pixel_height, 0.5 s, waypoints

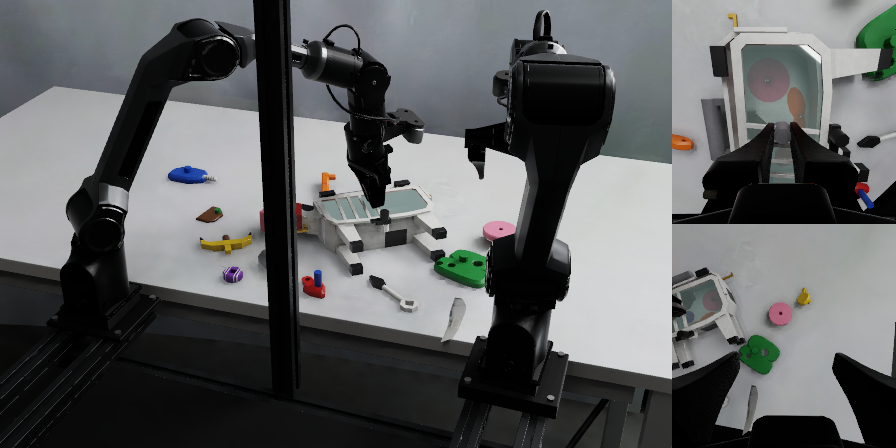R 265 560 1164, 7 88 46, 99 0 -14, 100. L 61 665 1287, 17 98 5, 28 0 -96, 16. Camera 740, 0 49 87, 100 0 0

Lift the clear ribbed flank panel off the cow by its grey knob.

R519170180 L375192081500499499484
